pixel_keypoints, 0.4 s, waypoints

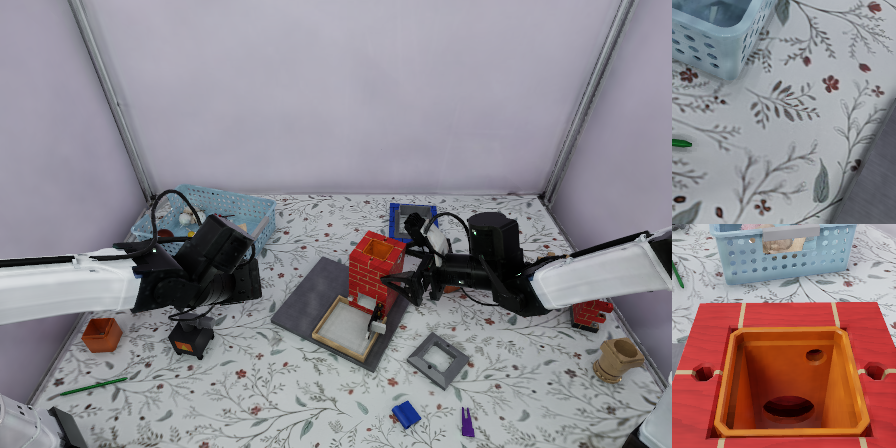R 119 77 745, -81 -3 58, 49 -57 66, 92. L -183 105 721, 7 10 99, 99 -14 -6, 73. Camera 678, -1 -77 -64

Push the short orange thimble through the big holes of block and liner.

R625570500549591497574533502 L313558542355573546302605492
